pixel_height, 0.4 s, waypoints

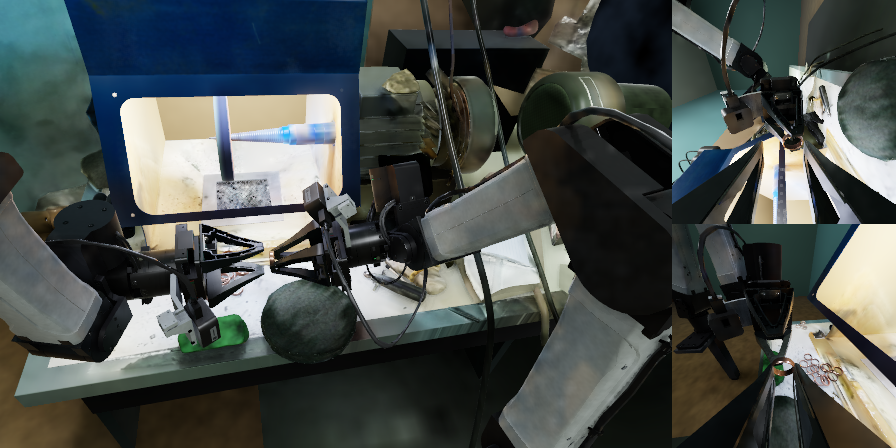R -41 410 370, -97 21 -13, -14 0 99, 22. L -75 398 355, 96 1 26, -1 100 -1, 42. Camera 549, 6 67 74, 100 -9 0

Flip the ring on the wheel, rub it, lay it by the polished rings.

R283260147498498503497 L257261150498500499501
